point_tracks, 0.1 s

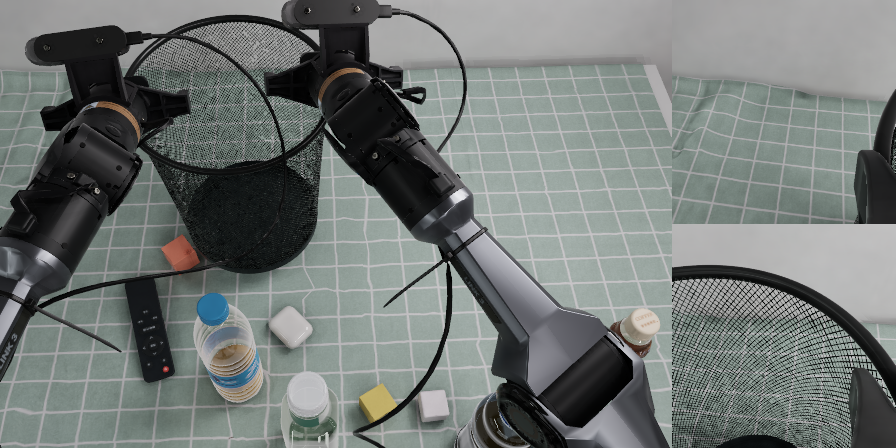R -16 -179 708, -20 -46 87, 98 -9 18, 15. L -226 -147 690, -14 -47 87, 99 -14 9, 11. Camera 813, 0 -53 -85
0: (345.1, 93.1, 0.604)
1: (306.7, 63.7, 0.705)
2: (337.2, 62.3, 0.711)
10: (109.6, 126.1, 0.585)
11: (142.5, 86.8, 0.691)
12: (113.1, 90.2, 0.688)

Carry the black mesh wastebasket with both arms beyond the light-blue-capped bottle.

0: (342.1, 88.3, 0.601)
1: (308.5, 53.5, 0.699)
2: (326.3, 52.4, 0.703)
10: (99.8, 122.5, 0.581)
11: (130.8, 78.5, 0.683)
12: (112.6, 82.5, 0.683)
